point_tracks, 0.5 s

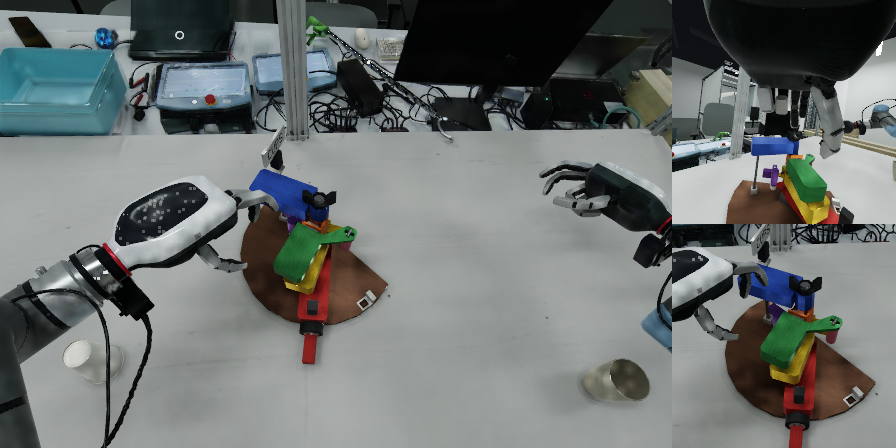R 463 -73 783, -99 -14 -3, 7 -68 73, 76, tips -28 93 199, -27 182 198, -52 159 185, -19 106 114, -62 116 85. L -141 17 613, 79 42 46, -44 90 -7, 96, tips -65 -78 185, -61 -190 188, -84 -159 173, -37 -102 119, -79 -117 77. Camera 844, 5 -50 -86
0: (610.9, 197.3, 0.787)
1: (564.5, 203.6, 0.748)
2: (548.1, 175.9, 0.818)
3: (-0.028, 0.093, 0.199)
4: (-0.027, 0.182, 0.198)
5: (-0.052, 0.159, 0.185)
6: (-0.019, 0.106, 0.114)
7: (-0.062, 0.116, 0.085)
10: (179.1, 202.1, 0.558)
11: (234.2, 266.4, 0.609)
12: (266.1, 203.1, 0.617)
13: (-0.065, -0.078, 0.185)
14: (-0.061, -0.190, 0.188)
15: (-0.084, -0.159, 0.173)
16: (-0.037, -0.102, 0.119)
17: (-0.079, -0.117, 0.077)

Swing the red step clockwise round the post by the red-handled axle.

0: (611.0, 197.2, 0.787)
1: (565.2, 204.6, 0.745)
2: (547.6, 174.9, 0.820)
6: (-0.018, 0.106, 0.114)
10: (245.7, 278.2, 0.577)
11: (273.3, 328.1, 0.662)
12: (314.3, 270.8, 0.666)
13: (-0.065, -0.079, 0.185)
